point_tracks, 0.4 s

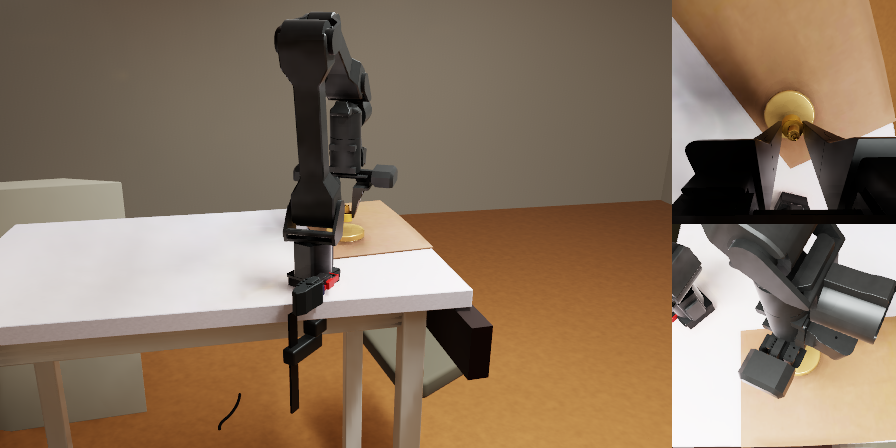R 18 -25 1247, 0 93 36, 97 9 -23, 21. Camera 447, 0 -94 -33
0: (345.4, 149.3, 1.203)
1: (334.8, 210.2, 1.251)
2: (355.8, 211.9, 1.242)

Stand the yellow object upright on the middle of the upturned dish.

0: (345.2, 154.0, 1.206)
1: (336.1, 214.7, 1.254)
2: (354.0, 216.2, 1.246)
